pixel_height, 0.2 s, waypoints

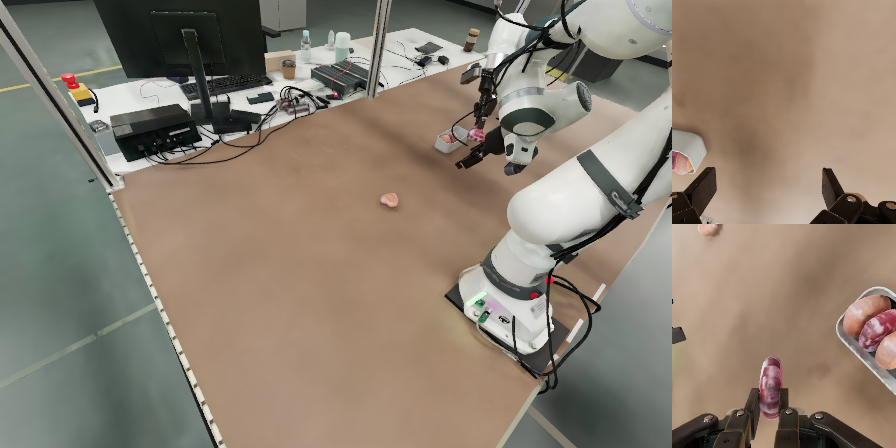R 564 521 971, -12 82 -56, 5 57 82, 20. L 462 540 785, -27 84 47, -69 18 -70, 87. Camera 673, 6 75 66, 100 -8 0

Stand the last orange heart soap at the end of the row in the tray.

R478123152505509495480 L458161131499484488501
